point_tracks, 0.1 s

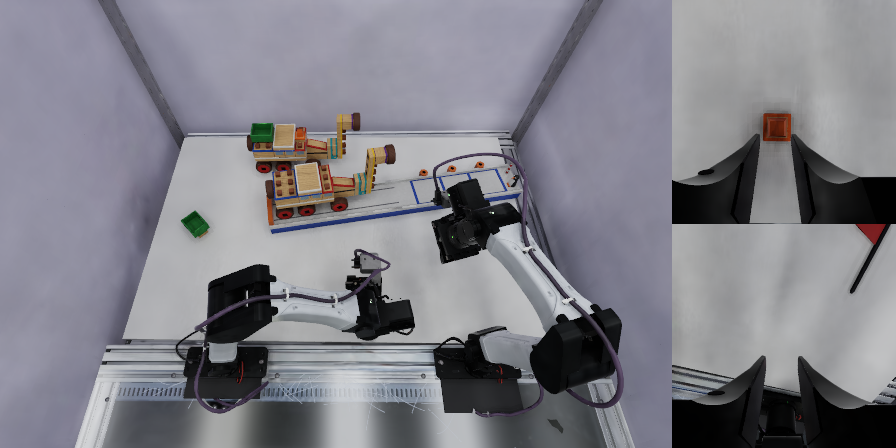R 277 79 906, -7 20 98, 96 -25 12, 29. L 68 182 943, 1 -33 94, 100 -3 -2, 29. Camera 960, -2 -51 -86
0: (469.6, 249.6, 0.789)
1: (439.7, 258.9, 0.903)
2: (458.3, 253.7, 0.909)
10: (365.6, 322.7, 0.830)
11: (372.4, 295.0, 0.942)
12: (352.9, 295.5, 0.943)

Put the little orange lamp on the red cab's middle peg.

0: (469.5, 249.6, 0.789)
1: (439.5, 258.9, 0.903)
2: (458.4, 253.7, 0.909)
10: (364.9, 320.9, 0.842)
11: (371.7, 294.1, 0.955)
12: (352.8, 294.6, 0.956)
